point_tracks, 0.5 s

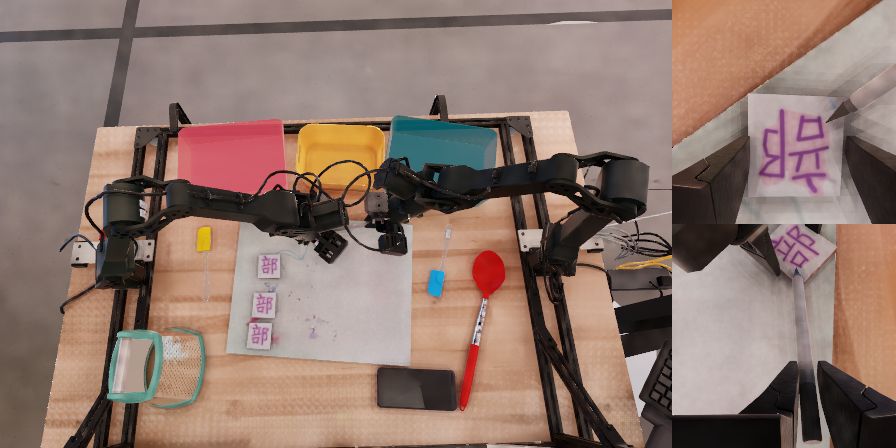R 76 -3 957, -56 29 78, -3 -94 33, 8. L -46 19 1002, 20 10 97, 77 60 -23, 49. Camera 972, -2 -33 -94
0: (407.3, 205.1, 0.863)
1: (370.6, 228.7, 0.952)
2: (369.9, 216.7, 0.962)
10: (301.7, 227.1, 0.885)
11: (327.7, 241.2, 0.994)
12: (305.0, 223.2, 1.010)

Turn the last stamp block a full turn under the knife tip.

0: (407.3, 205.6, 0.865)
1: (370.7, 227.5, 0.955)
2: (370.3, 218.7, 0.962)
10: (297.4, 222.3, 0.889)
11: (322.2, 243.5, 0.993)
12: (309.7, 219.9, 1.012)
